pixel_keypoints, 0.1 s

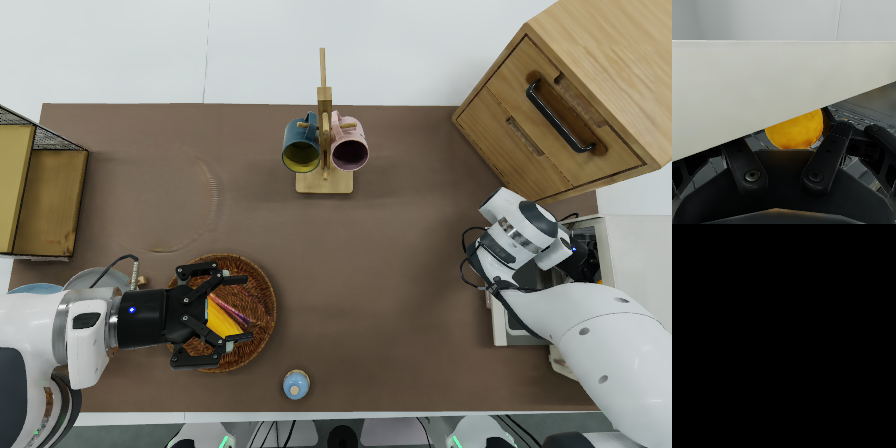R 626 151 621, 78 62 -10, -63 76 -13, 71. L -135 129 439, 90 1 43, 24 82 -52, 87. Camera 758, 1 -16 -99

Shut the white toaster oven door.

R731547497785576497766621499 L326637501418672504412578498
